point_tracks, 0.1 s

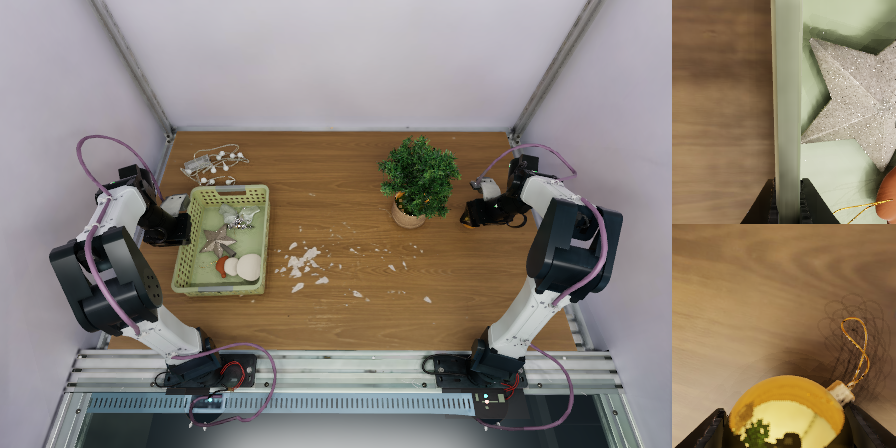R 374 -13 952, -27 25 93, 95 -6 29, 47. L -382 41 880, 11 39 92, 99 -9 -8, 6. Camera 849, 0 -51 -86
0: (503.5, 206.4, 0.841)
1: (461.8, 220.0, 0.942)
2: (482.3, 218.6, 0.962)
10: (157.6, 221.8, 0.770)
11: (190.1, 239.9, 0.879)
12: (180.3, 240.7, 0.881)

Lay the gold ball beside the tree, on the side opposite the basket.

0: (500.6, 200.4, 0.852)
1: (460.0, 212.5, 0.956)
2: (479.0, 211.3, 0.974)
10: (157.6, 221.8, 0.770)
11: (189.0, 240.0, 0.879)
12: (181.4, 240.6, 0.881)
